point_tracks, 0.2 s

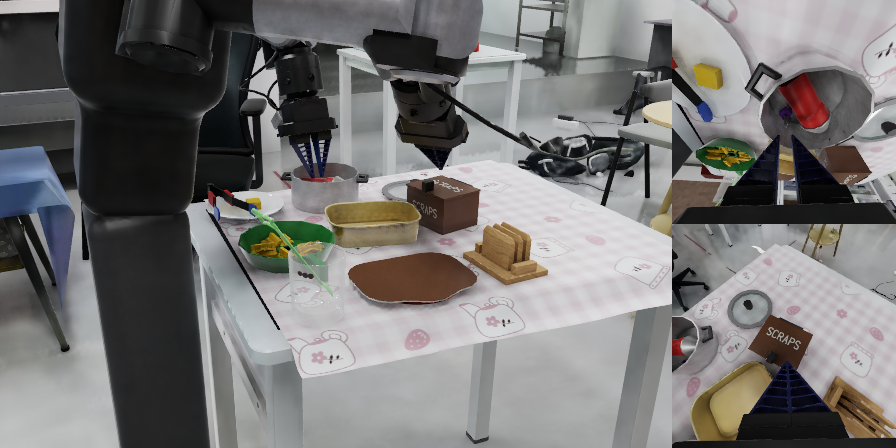R 188 -107 1232, 29 49 82, 90 15 -41, 0. L -39 -102 1370, 14 98 16, 83 -21 52, 19. Camera 495, -1 -93 -37
0: (429.0, 123.6, 1.133)
1: (435.6, 163.6, 1.236)
2: (446.3, 164.9, 1.228)
10: (307.2, 112.5, 1.351)
11: (324.5, 171.2, 1.380)
12: (308.0, 174.5, 1.359)

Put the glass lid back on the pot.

0: (429.0, 123.7, 1.133)
1: (435.6, 163.7, 1.236)
2: (446.3, 165.0, 1.228)
10: (307.5, 109.6, 1.348)
11: (325.1, 168.3, 1.377)
12: (308.3, 171.7, 1.357)
